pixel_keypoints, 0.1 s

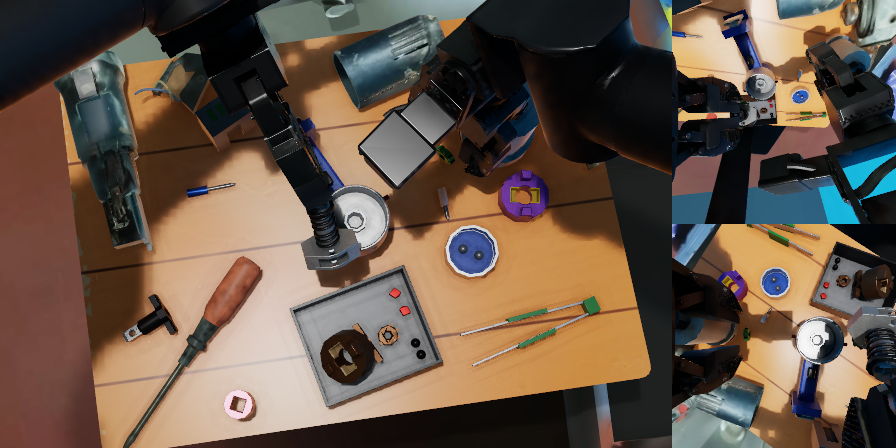R 117 -86 987, -4 23 97, -69 -71 14, 33. L -21 -36 875, 41 72 56, 19 54 -82, 7. Camera 1016, 0 -19 -98

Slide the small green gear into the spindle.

R635314507634405506595346507 L416281500478449503475433497
